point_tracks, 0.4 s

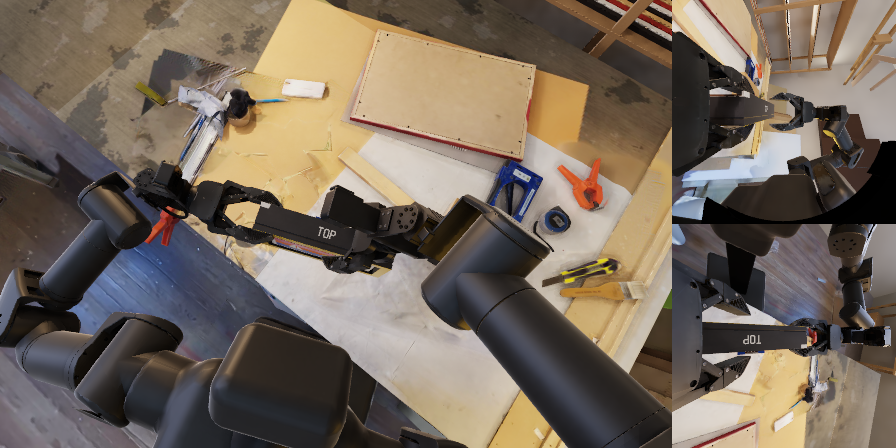R -4 22 678, -53 8 84, 27 -93 26, 78. L -118 -4 698, 96 27 -4, -27 93 -26, 56. Camera 957, 1 -29 -96
0: (373.4, 231.7, 0.577)
1: (326.6, 260.5, 0.666)
2: (340.9, 211.8, 0.691)
10: (216.4, 205.1, 0.703)
11: (268.7, 240.3, 0.688)
12: (281.2, 203.8, 0.708)

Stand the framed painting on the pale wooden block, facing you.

0: (369.8, 232.4, 0.584)
1: (323.7, 260.9, 0.672)
2: (338.0, 212.5, 0.698)
10: (216.4, 205.1, 0.703)
11: (272.2, 230.4, 0.694)
12: (278.0, 213.5, 0.703)
